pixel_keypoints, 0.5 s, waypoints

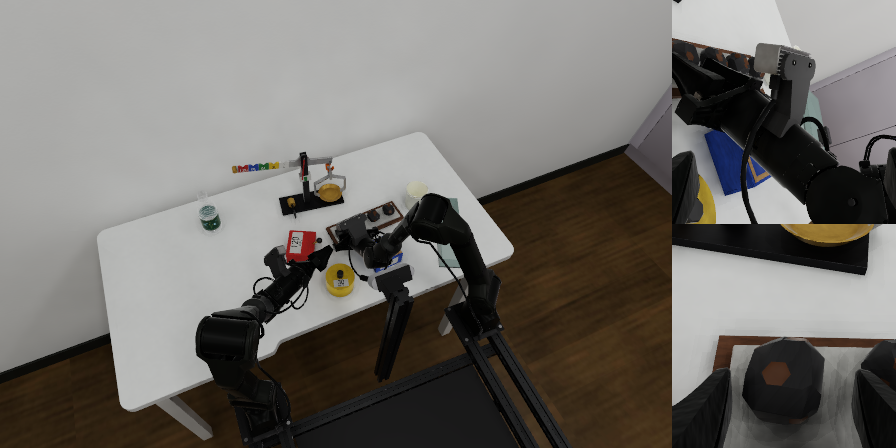R 31 22 1386, -37 -32 88, 90 -36 24, 50. L -46 82 1155, 56 -50 66, 53 -40 -75, 81. Camera 1181, 0 -58 -81

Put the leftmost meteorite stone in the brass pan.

R523528510498514509515504508 L454587500493535498472558503
